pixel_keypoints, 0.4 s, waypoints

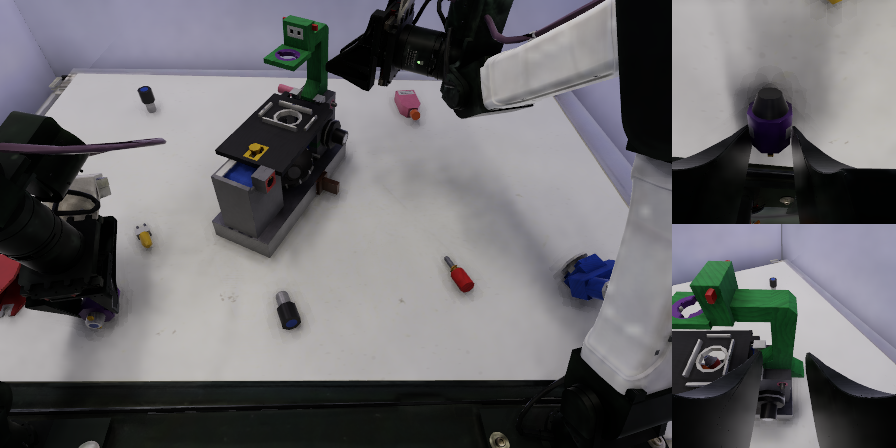R 8 -252 585, -91 -34 25, 42 -68 60, 43. L -308 100 499, -6 42 90, 98 -13 13, 38. Camera 483, 3 -65 -76

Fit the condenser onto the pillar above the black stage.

R606284421512281407529236422 L186543442262597447245602457
